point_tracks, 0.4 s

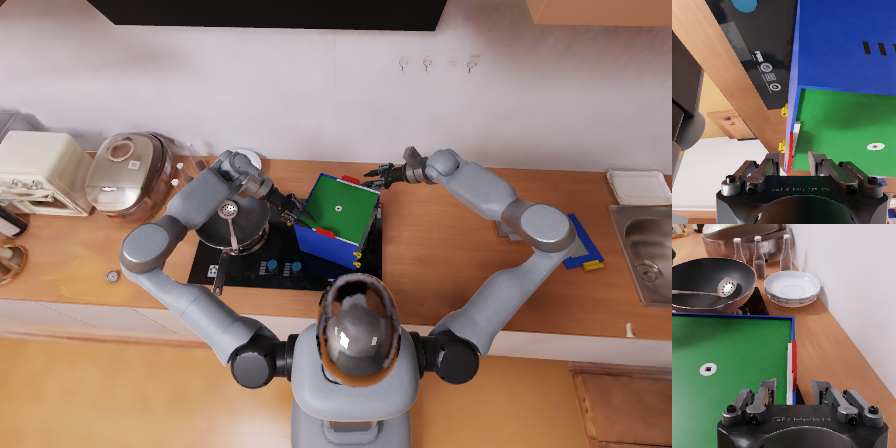R 98 -154 1239, -73 4 68, 35 -83 43, 37. L -82 0 1163, 73 54 41, 32 -81 50, 30. Camera 1257, -2 -49 -87
0: (393.3, 175.2, 1.158)
1: (361.6, 186.2, 1.227)
2: (366.8, 173.6, 1.252)
10: (282.0, 203.0, 1.114)
11: (313.7, 217.8, 1.176)
12: (308.3, 230.0, 1.151)

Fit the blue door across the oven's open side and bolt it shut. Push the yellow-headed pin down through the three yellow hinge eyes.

0: (407.2, 176.9, 1.134)
1: (376.4, 190.9, 1.211)
2: (380.9, 176.5, 1.234)
10: (277.0, 202.3, 1.113)
11: (309.3, 215.5, 1.178)
12: (305.6, 227.5, 1.149)
